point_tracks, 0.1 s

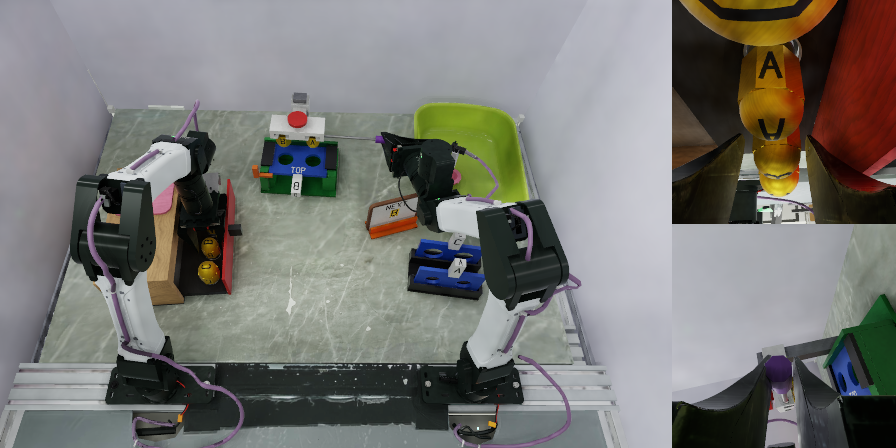R 117 -191 1009, -21 -72 66, -5 69 73, 16. L -282 45 997, 3 61 79, 100 -8 3, 49. Camera 946, 4 -51 -86
0: (404.7, 173.1, 0.930)
1: (389.1, 132.1, 0.996)
2: (387.0, 145.3, 1.023)
10: (193.6, 210.1, 0.902)
11: (224.3, 243.1, 0.998)
12: (193.2, 245.8, 0.996)

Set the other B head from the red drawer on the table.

0: (404.7, 173.1, 0.930)
1: (388.9, 133.4, 0.999)
2: (387.2, 144.1, 1.020)
10: (193.9, 209.3, 0.901)
11: (215.2, 243.3, 0.996)
12: (202.9, 244.3, 0.995)
